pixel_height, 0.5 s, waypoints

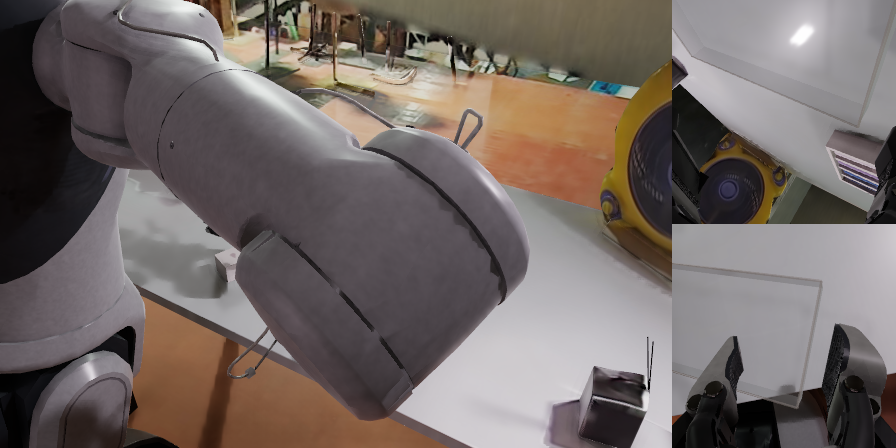R 66 572 562, 36 73 58, 67 23 -71, 59. L -73 570 763, 49 79 -37, -32 56 76, 120. Camera 665, 0 57 82, 100 0 0

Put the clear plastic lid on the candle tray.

R379348042500498500501 L300265048501499500501
